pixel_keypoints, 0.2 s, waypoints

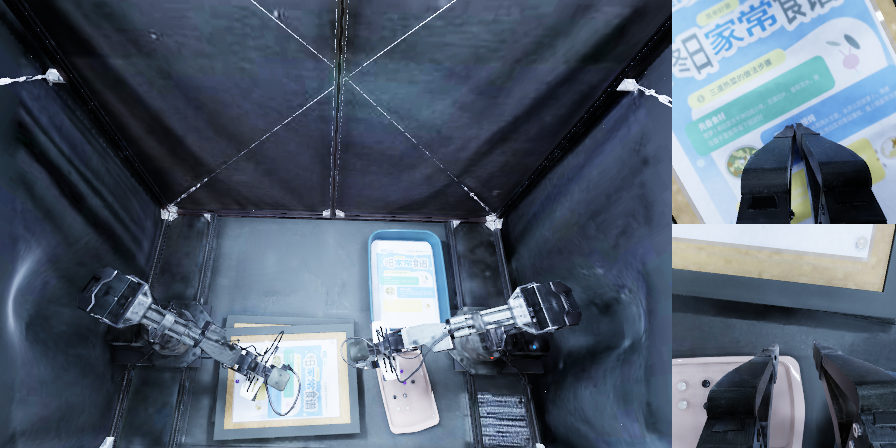R 94 380 1085, -39 46 80, -18 -89 43, 26. L -173 445 1093, 40 56 73, -39 82 -42, 0. Camera 1238, 3 -44 -90

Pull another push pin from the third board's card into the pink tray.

R527668511509696509507668512 L417712505437734506440724506
